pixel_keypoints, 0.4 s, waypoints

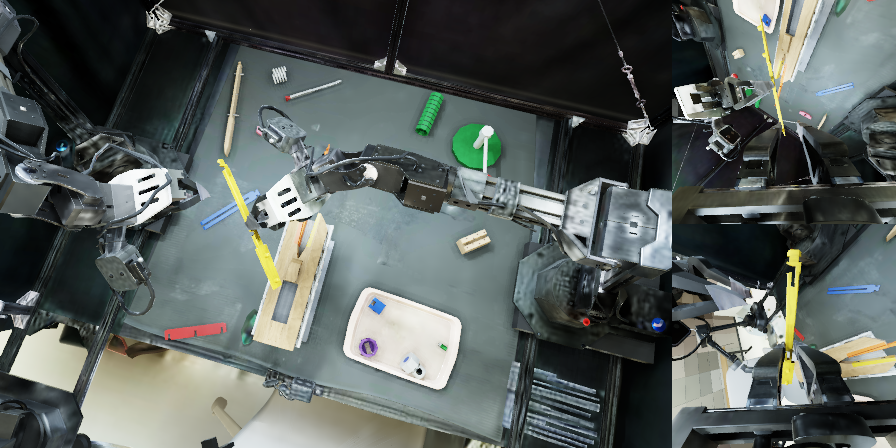R -126 -5 670, -80 31 52, 44 -29 85, 10. L -202 -39 626, 50 1 87, -85 19 49, 22. Camera 936, 0 -25 -97

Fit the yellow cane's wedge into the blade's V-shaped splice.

R478455500415497506423492493 L304444503371453498388439499
